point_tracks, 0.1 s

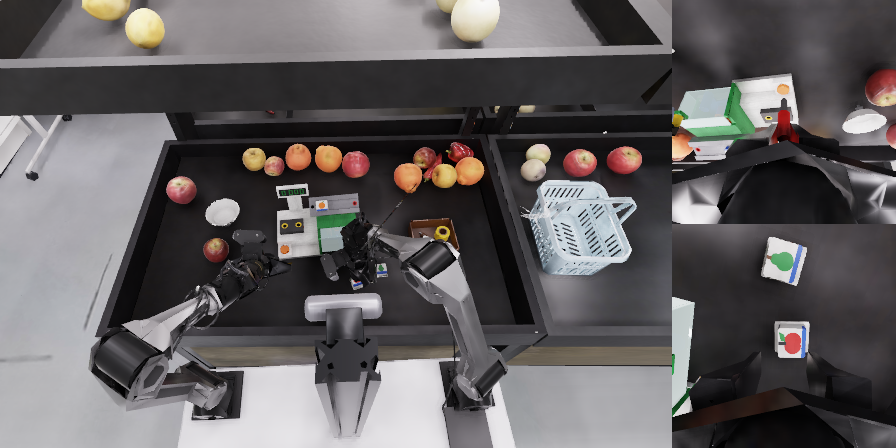R 56 138 1115, 2 53 85, 35 79 -50, 42. L -178 93 991, 7 -10 99, -100 -4 7, 12. Camera 1084, -2 -54 -84
0: (356.1, 252.3, 1.013)
1: (351.3, 262.5, 1.131)
2: (359.3, 280.6, 1.100)
10: (254.0, 269.9, 0.872)
11: (261.0, 259.6, 0.992)
12: (273.3, 260.2, 0.990)

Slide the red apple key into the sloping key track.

0: (356.6, 254.6, 1.017)
1: (352.5, 265.6, 1.134)
2: (360.7, 283.8, 1.101)
10: (254.0, 269.9, 0.872)
11: (263.4, 259.8, 0.991)
12: (271.0, 260.1, 0.990)
